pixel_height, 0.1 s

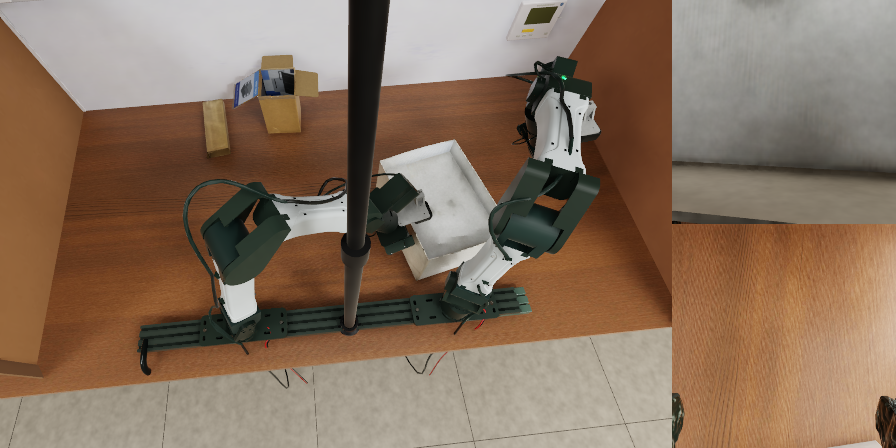R 465 666 508, 49 87 8, 16 0 -99, 93. L 140 797 404, 44 85 30, 32 16 -93, 93. Camera 890, -1 89 46, 100 2 0

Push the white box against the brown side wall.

R546157224500500500501 L416217100502498498501
